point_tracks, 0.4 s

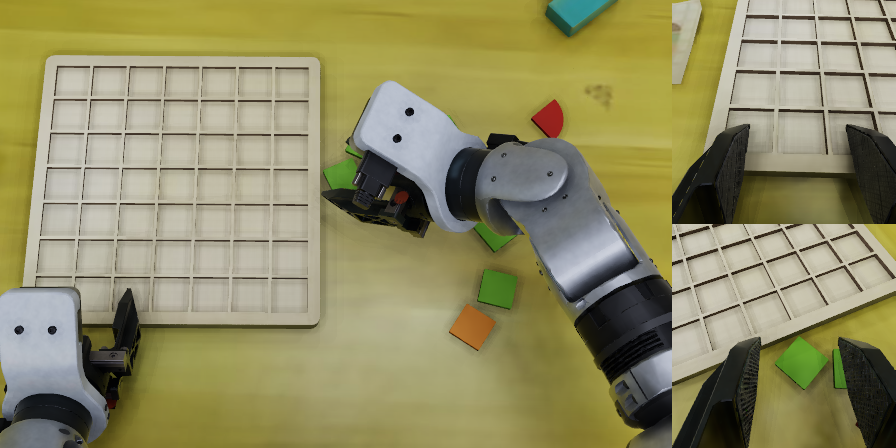R 8 -39 719, -74 -13 66, 41 -87 28, 41. L -181 54 706, 0 -63 78, 100 0 0, 53. Camera 705, 0 -31 -95
0: (481.7, 188.7, 0.640)
1: (329.3, 206.5, 0.710)
2: (362.7, 136.4, 0.728)
10: (50.9, 427.9, 0.613)
11: (138.8, 297.3, 0.706)
12: (38.6, 297.6, 0.706)

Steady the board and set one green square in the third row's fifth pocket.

0: (488.3, 181.8, 0.648)
1: (336.5, 209.7, 0.717)
2: (364.7, 137.4, 0.735)
10: (54.1, 440.5, 0.620)
11: (142.7, 318.6, 0.718)
12: (45.1, 317.6, 0.718)
